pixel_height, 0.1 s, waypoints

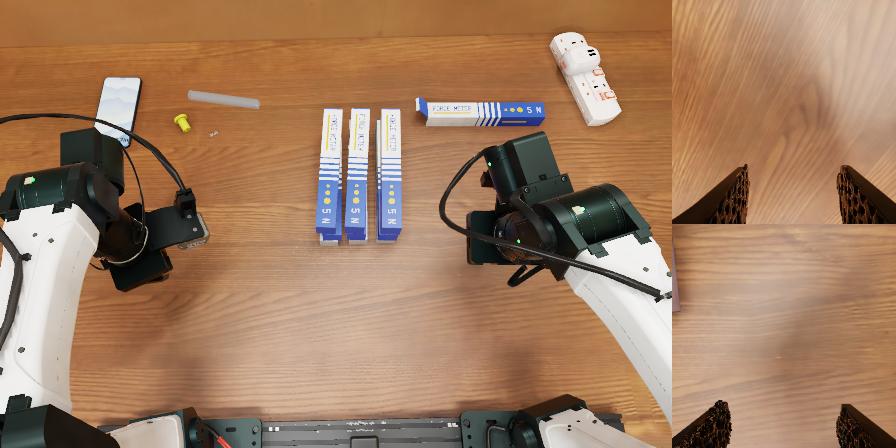R 211 643 202, 1 97 25, 100 0 -1, 51. L -270 659 176, 0 100 0, 46 0 -89, 42. Camera 801, -1 94 34, 100 1 0

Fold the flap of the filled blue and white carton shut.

R491241162502499501501 L155263142501501499501
